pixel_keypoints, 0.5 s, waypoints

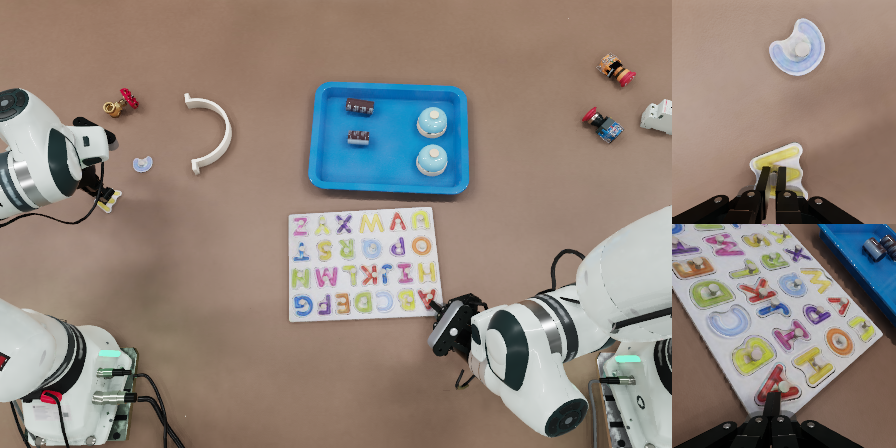R 194 159 1026, -32 -30 90, 52 -85 -9, 0. L -496 -58 1135, 2 35 94, 87 46 -19, 9. Camera 1043, -3 -35 -93

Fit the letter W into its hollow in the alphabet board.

R635673510599633509603624510 L248392439279438445272430445
